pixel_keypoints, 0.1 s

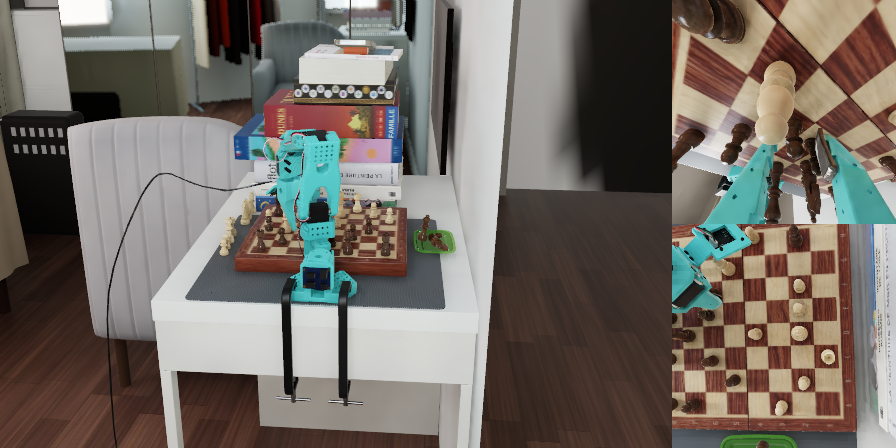R -56 -1 1290, 0 93 36, 83 -21 52, 21. Camera 492, -1 -94 -34

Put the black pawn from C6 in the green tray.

R465390494456492493478484496
